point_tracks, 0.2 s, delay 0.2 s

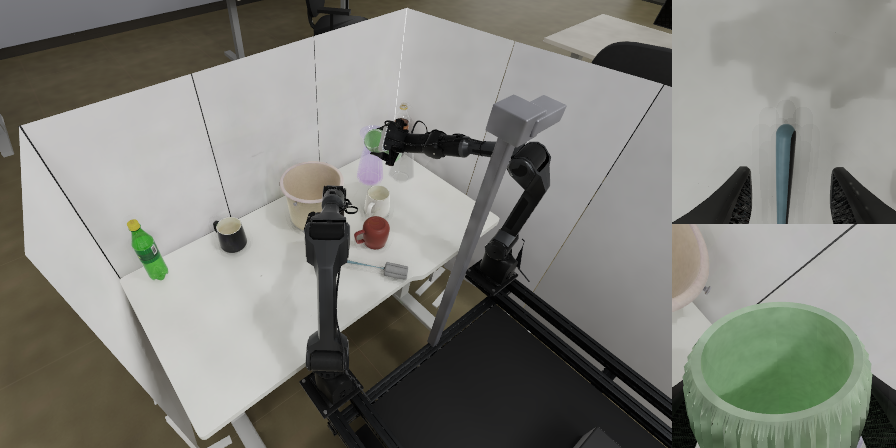R 133 -264 1284, -68 -17 71, 23 -97 -1, 72. L -5 75 1266, 0 70 71, 18 -70 69, 38. Camera 1049, 0 -69 -72
0: (407.5, 142.9, 1.198)
1: (374.1, 155.9, 1.284)
2: (380.8, 128.0, 1.283)
10: (334.2, 220.8, 1.180)
11: (336.1, 240.7, 1.286)
12: (332.6, 254.4, 1.246)

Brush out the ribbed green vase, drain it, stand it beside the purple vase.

0: (417.7, 146.3, 1.240)
1: (384.8, 147.5, 1.320)
2: (392.3, 134.7, 1.327)
10: (334.2, 220.7, 1.180)
11: (336.1, 240.6, 1.287)
12: (332.6, 254.5, 1.245)
